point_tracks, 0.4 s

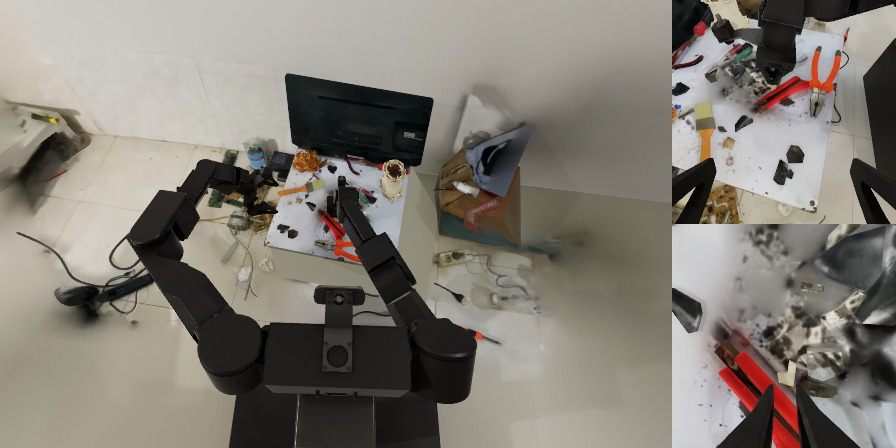R 7 -35 1407, -15 32 94, 99 4 14, 16. L -193 -83 1242, 74 30 61, 5 87 -49, 99. Camera 1249, 1 -49 -87
0: (343.7, 201.9, 1.295)
1: (333.0, 214.0, 1.405)
2: (343.1, 214.5, 1.410)
10: (240.7, 184.1, 1.170)
11: (274.0, 213.9, 1.213)
12: (274.9, 182.2, 1.271)

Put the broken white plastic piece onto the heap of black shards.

0: (344.2, 201.6, 1.306)
1: (333.7, 213.7, 1.416)
2: (343.9, 214.1, 1.421)
10: (240.7, 184.1, 1.170)
11: (274.0, 214.0, 1.213)
12: (274.9, 182.0, 1.271)
